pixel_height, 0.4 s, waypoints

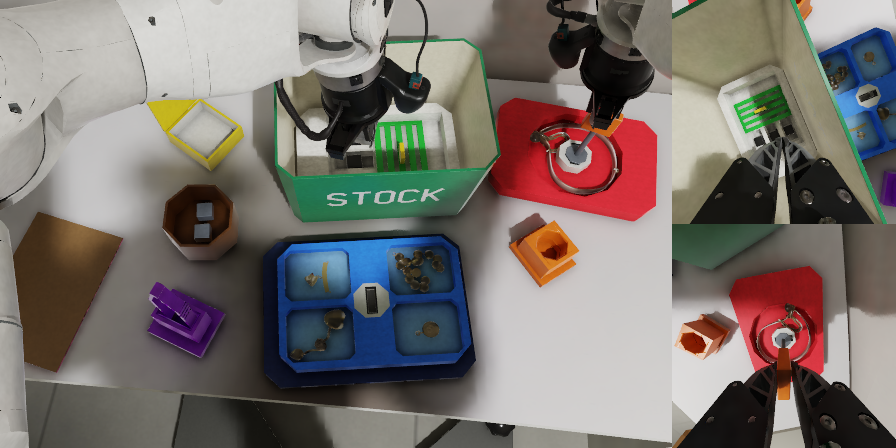R 351 670 436, 15 99 -6, 38 0 92, 13. L 37 648 397, 17 99 -1, -34 5 -94, 0. Camera 787, 0 92 40, 100 0 0

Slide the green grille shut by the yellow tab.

R603121117500500500487 L400132091494455495500
